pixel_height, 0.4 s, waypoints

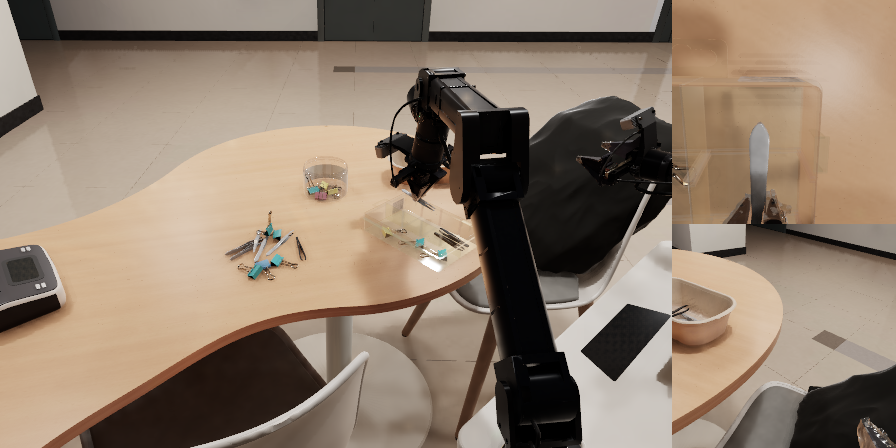R 525 433 952, -59 13 80, 80 -6 60, 88. L 163 497 892, -7 97 22, 75 -9 65, 6. Camera 565, 0 53 85, 100 0 0

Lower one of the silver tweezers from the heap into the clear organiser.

R596153132 L418209037496498500494
